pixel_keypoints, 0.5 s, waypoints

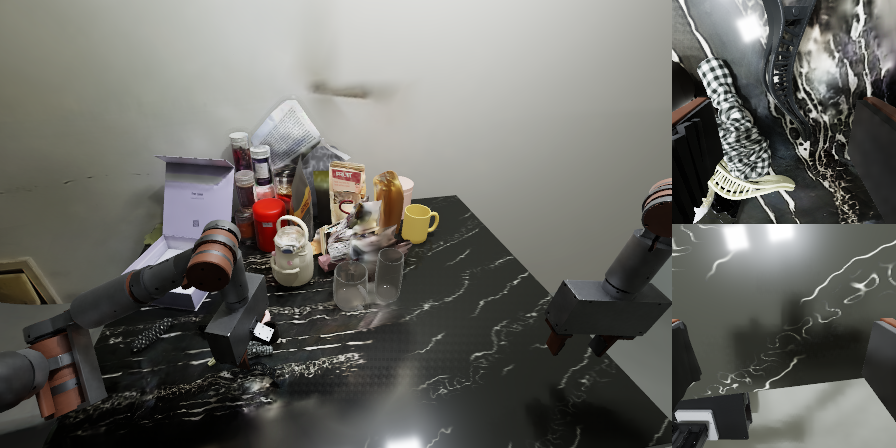R 441 224 588, -2 82 57, 100 3 0, 72. L -176 255 648, 0 83 56, -21 55 -81, 54. Base. Camera 653, 0 -83 -56

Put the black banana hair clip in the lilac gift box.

R771615500713680500763683500 L419656527420737525433688523 B500500500
